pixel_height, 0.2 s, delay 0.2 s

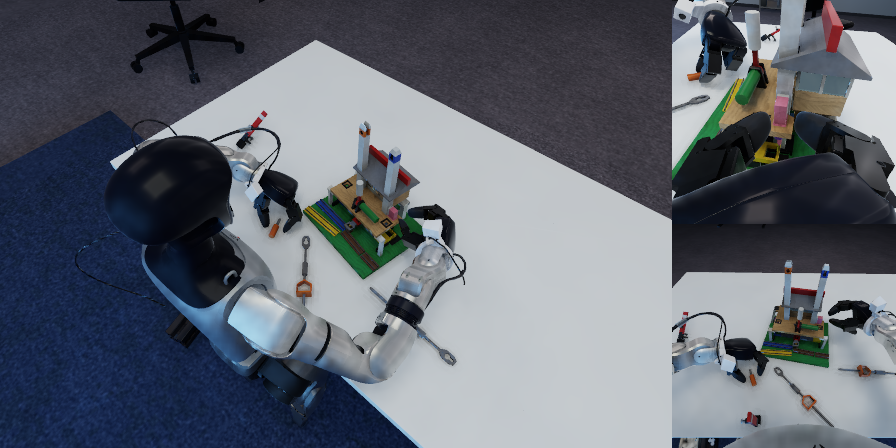R 145 693 512, -67 26 70, 71 -8 70, 20, tips -12 70 128, -13 98 125, -49 43 59. L -140 784 562, -15 87 -46, 95 0 -31, 35, tips 8 60 127, 10 104 134, 46 40 57. Camera 794, 0 81 58, 100 0 0

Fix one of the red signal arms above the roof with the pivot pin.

R407219101500500500505t500500500i500499500 L276226010500500501465t497512497i497488496
